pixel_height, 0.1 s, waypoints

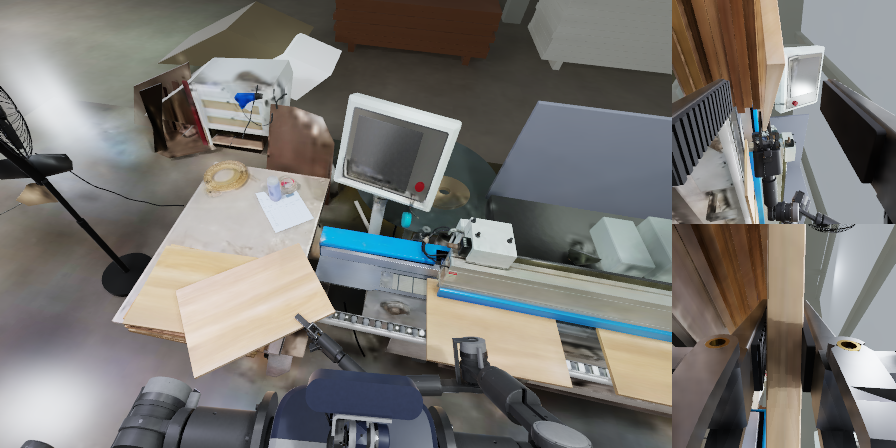R -106 1152 479, -74 1 67, -1 -100 0, 15. L -435 1161 238, 45 -17 88, -6 -99 -15, 58. Camera 1288, 2 78 63, 100 -2 0

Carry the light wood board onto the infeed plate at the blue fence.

R299319140500500501485 L192392127500501501502
